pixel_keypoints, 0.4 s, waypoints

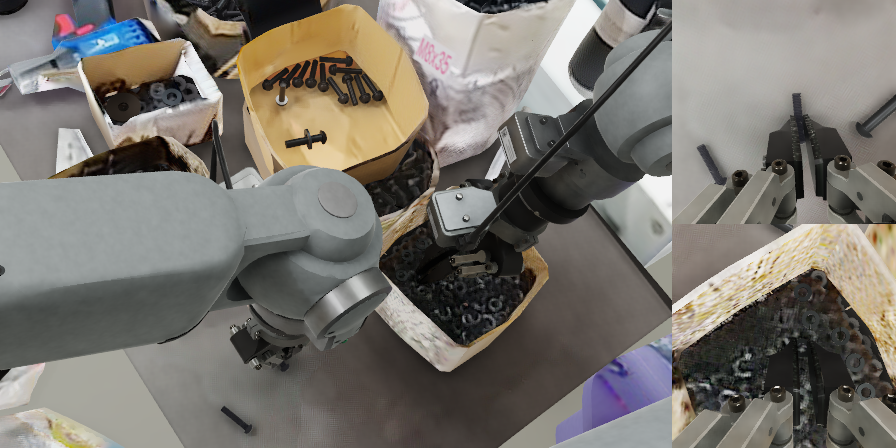R 85 48 900, -49 44 75, -23 -90 38, 10. L -52 124 876, -10 41 91, 83 -48 31, 5. Camera 860, 10 -41 -90

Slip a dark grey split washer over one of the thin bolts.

R708410381616528393610497390 L471614401479631422457637429
